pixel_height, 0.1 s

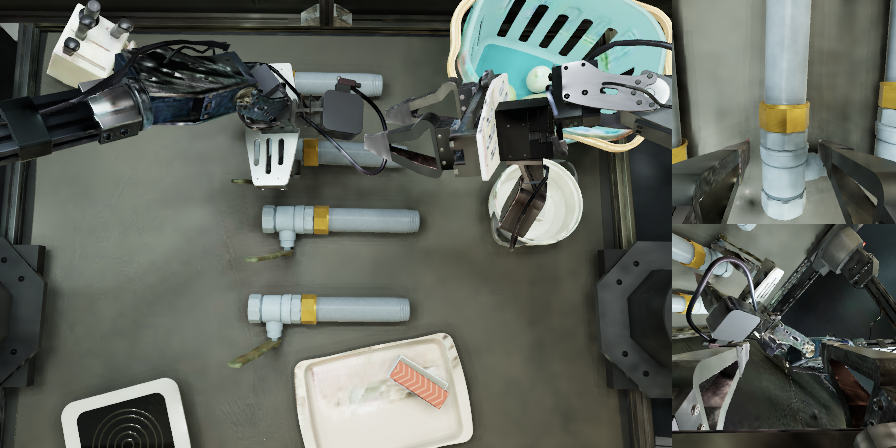R 57 489 168, -88 48 3, -38 -67 -64, 58. L -50 702 212, 22 97 -2, 0 -2 -100, 52. Camera 734, 2 99 15, 100 -2 0

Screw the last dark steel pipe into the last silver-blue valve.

R386129245500500500501 L280132094501499498501
